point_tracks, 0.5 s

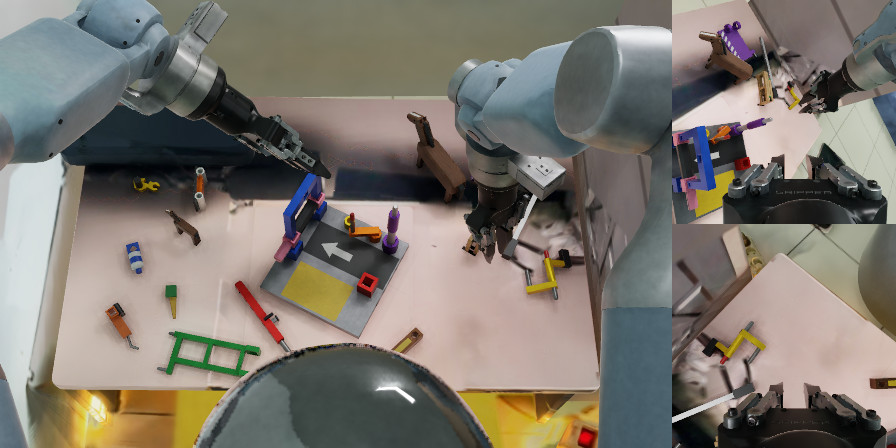R 225 42 1208, 12 61 78, -77 56 -31, 22. L -21 -66 1073, 72 46 53, 50 18 -84, 24. Camera 1215, 0 -43 -90
0: (497.5, 199.9, 1.114)
1: (505.8, 245.1, 1.215)
2: (484.4, 262.1, 1.201)
10: (245.6, 121.2, 1.010)
11: (328.0, 173.5, 1.054)
12: (310.8, 168.9, 1.091)

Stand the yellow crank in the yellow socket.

0: (532.6, 218.5, 1.131)
1: (532.5, 257.3, 1.237)
2: (505.5, 266.7, 1.231)
10: (247.2, 169.9, 1.036)
11: (339.9, 191.7, 1.076)
12: (321.6, 196.0, 1.115)
